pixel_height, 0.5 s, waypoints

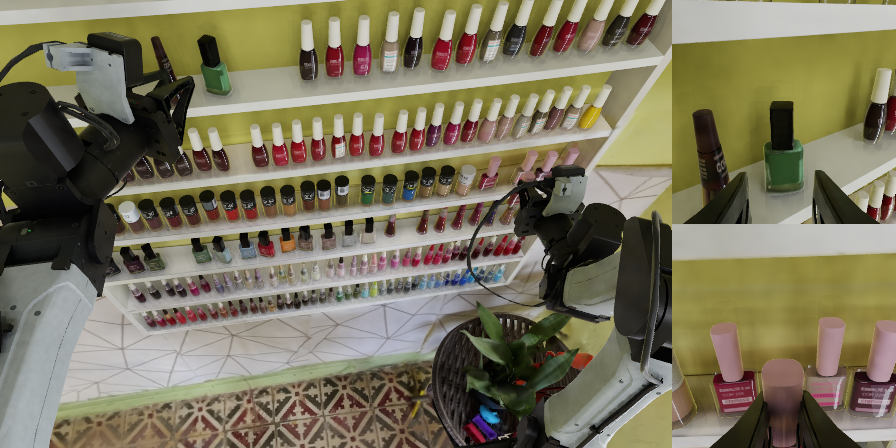R 349 603 506, -14 11 98, 99 0 14, 16. L -193 320 426, 36 0 93, 93 0 -36, 33. Camera 677, 0 82 57, 100 0 0

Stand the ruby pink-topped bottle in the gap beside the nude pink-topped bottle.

R525178079501500500494 L178078357500499500499
